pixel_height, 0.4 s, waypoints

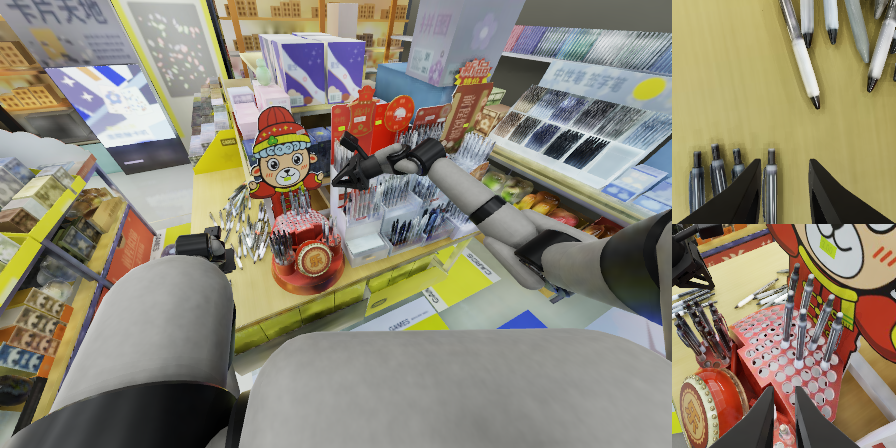R 6 345 515, -84 53 10, 13 1 99, 11. L -348 590 389, -13 90 42, 96 0 28, 24. Base. Camera 676, 1 71 71, 100 -2 0

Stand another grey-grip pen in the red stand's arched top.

R336182332500500500501 L226276056485499495502
